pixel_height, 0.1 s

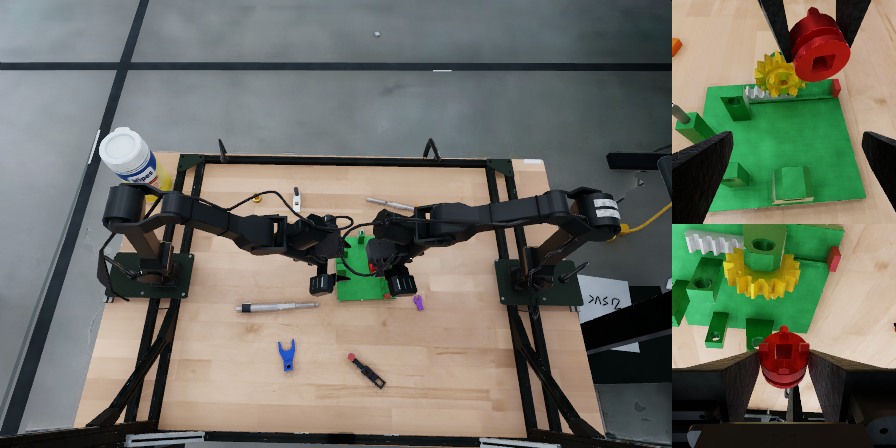R 99 899 288, -46 88 -10, 18 -2 -98, 38. L 23 912 304, 76 65 -3, -4 0 -100, 78. Camera 1021, 0 91 41, 100 0 0

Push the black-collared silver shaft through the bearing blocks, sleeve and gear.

R371264082498514503488 L346262109500500500501
